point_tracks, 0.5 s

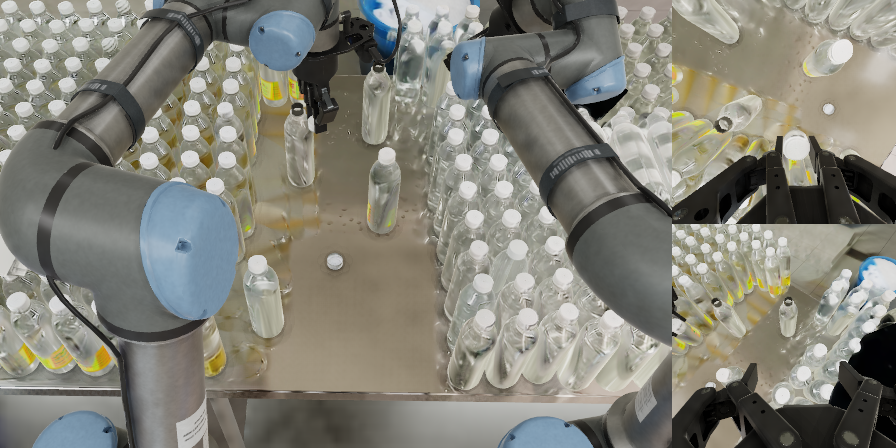R 220 -286 1094, -37 11 92, 78 -50 37, 87. L -34 -180 1126, 0 59 81, 39 74 -55, 30. Camera 1077, 0 -59 -80
0: (510.5, 26.7, 0.983)
1: (443.7, 67.7, 1.074)
2: (488.7, 42.0, 1.114)
10: (314.9, 65.5, 1.029)
11: (322.2, 129.6, 1.112)
12: (311.4, 110.9, 1.139)

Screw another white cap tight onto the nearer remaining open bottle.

0: (510.5, 26.6, 0.983)
1: (443.8, 67.6, 1.074)
2: (488.7, 42.0, 1.114)
10: (297.6, 44.2, 1.097)
11: (302.6, 100.9, 1.188)
12: (298.7, 94.0, 1.199)
